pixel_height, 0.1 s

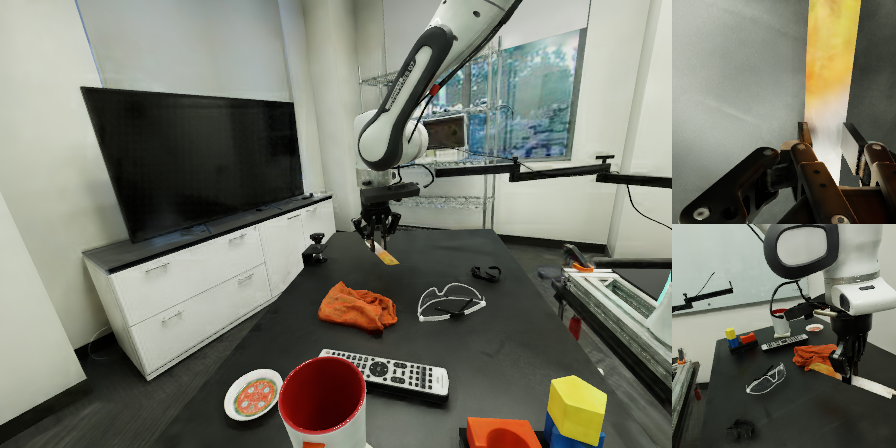R 83 285 695, -1 100 -2, -98 -2 -21, 29. Camera 360, -4 28 96, 99 12 0

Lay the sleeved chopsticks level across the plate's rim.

R371248094501500498471
